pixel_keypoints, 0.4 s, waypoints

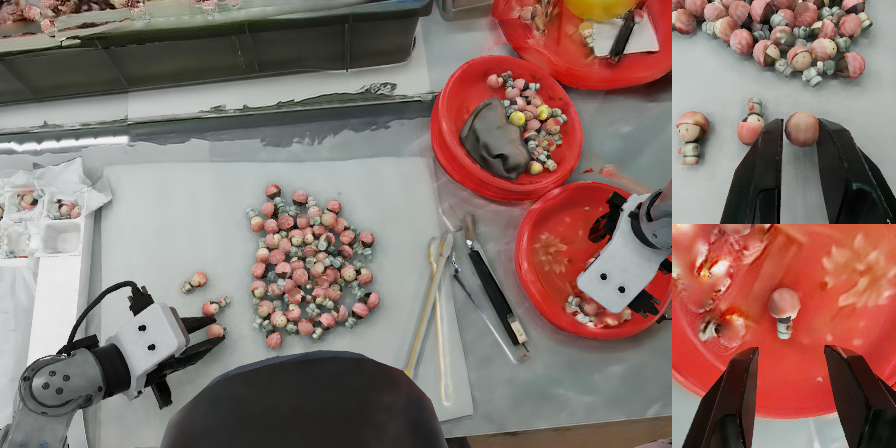R 312 25 654, 4 23 97, -76 -62 18, 35. L -138 121 638, 71 -19 67, 48 84 -27, 17. Camera 675, 0 -30 -95

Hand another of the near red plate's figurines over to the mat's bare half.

R823501514788557512754518511 L271720500387694497367630504
